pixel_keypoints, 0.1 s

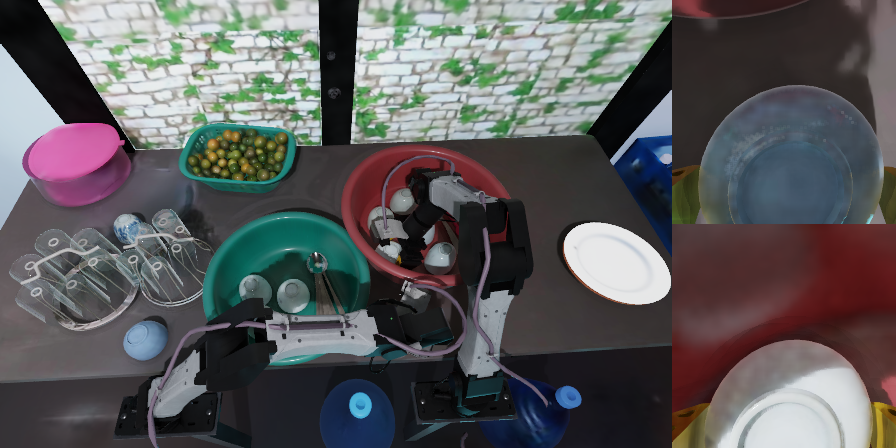R 142 73 942, -45 64 62, -28 -76 58, 75. L 155 228 836, 26 10 96, 89 36 -28, 85. Camera 865, -1 -57 -82

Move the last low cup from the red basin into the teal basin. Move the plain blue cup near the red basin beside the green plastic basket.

R589463422561523449553496421 L558651389586635404556615397
